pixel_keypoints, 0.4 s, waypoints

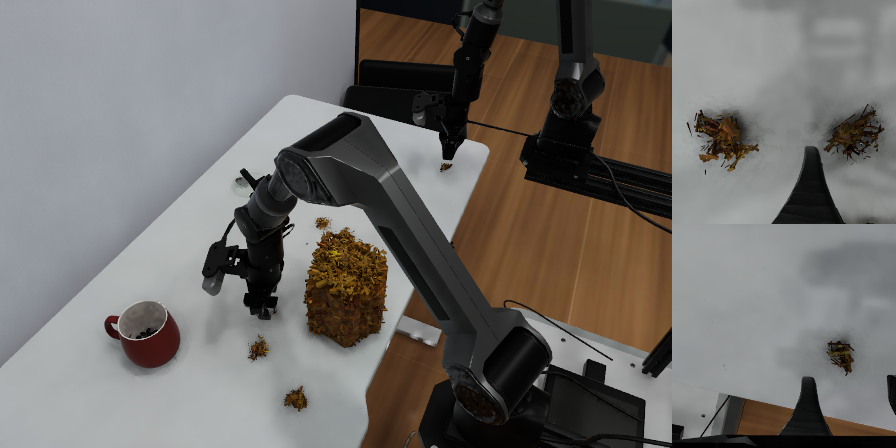R 261 -179 1185, 0 72 70, 19 -69 70, 53. L -125 137 915, -2 69 72, 7 -72 69, 52. Camera 780, 0 -71 -71

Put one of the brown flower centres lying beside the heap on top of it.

R619318500611399502612373498 L424567527434608520429652525
